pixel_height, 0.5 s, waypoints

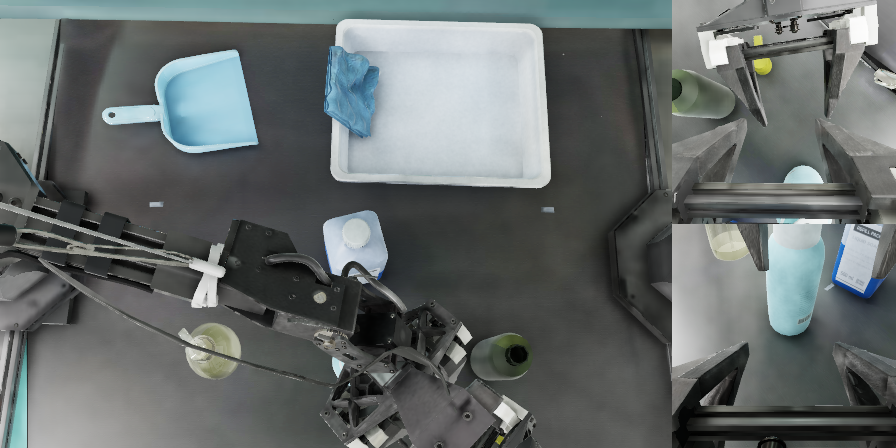R 94 715 -37, -71 43 56, 61 -4 79, 64. L 86 642 -19, 44 82 -36, -71 7 -70, 52. Camera 803, -1 97 26, 100 1 0

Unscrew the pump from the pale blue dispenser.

R386391088498512504501 L390382194494525501501
